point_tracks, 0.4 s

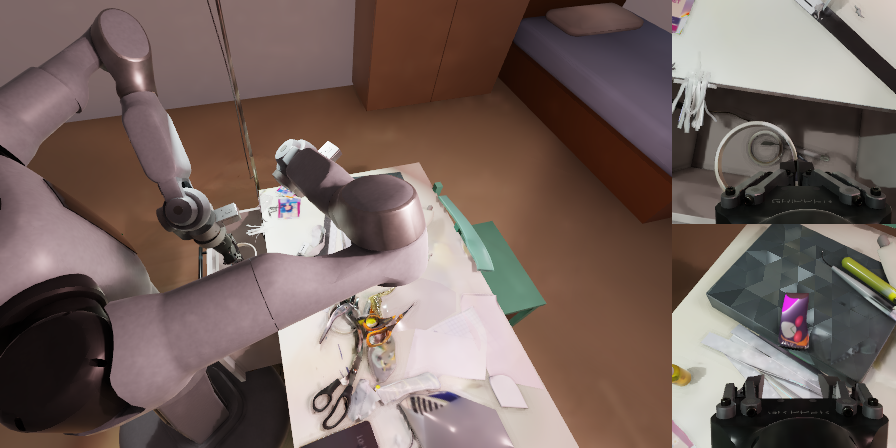R 16 -51 960, 33 28 90, 68 58 -44, 55. L -272 119 964, 20 51 84, 38 75 -55, 4. Camera 1260, 0 -59 -81
0: (326.9, 191.8, 0.852)
1: (332.9, 199.9, 0.976)
2: (350.4, 214.1, 0.943)
10: (224.8, 245.9, 0.864)
11: (245.3, 267.6, 0.957)
12: (243.5, 261.0, 0.971)

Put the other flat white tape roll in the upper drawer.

0: (338.3, 184.2, 0.869)
1: (344.7, 192.9, 0.993)
2: (360.7, 208.0, 0.958)
10: (228.1, 253.4, 0.895)
11: (247.2, 273.2, 0.990)
12: (245.7, 267.8, 1.001)
